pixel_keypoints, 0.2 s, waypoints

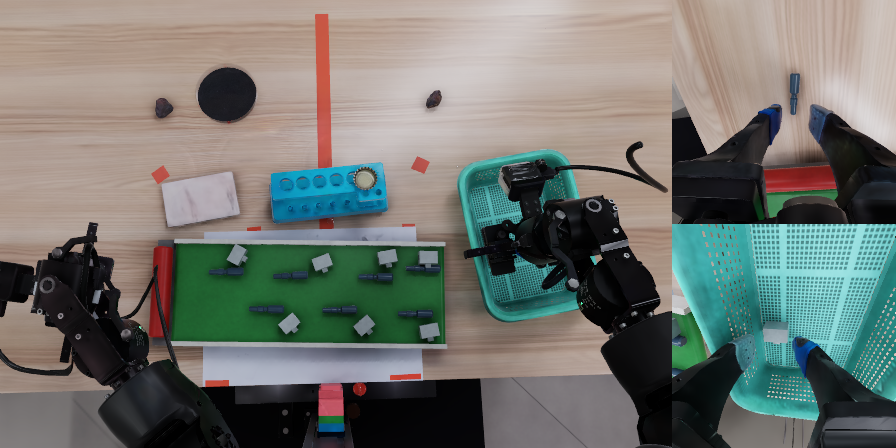R 229 37 824, -12 18 98, 98 -16 15, 37. L -327 89 804, -29 12 95, 14 -98 17, 25. Camera 856, 1 -17 -99

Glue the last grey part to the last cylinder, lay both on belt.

R710520500649547499691536500 L244599508259578507252624508
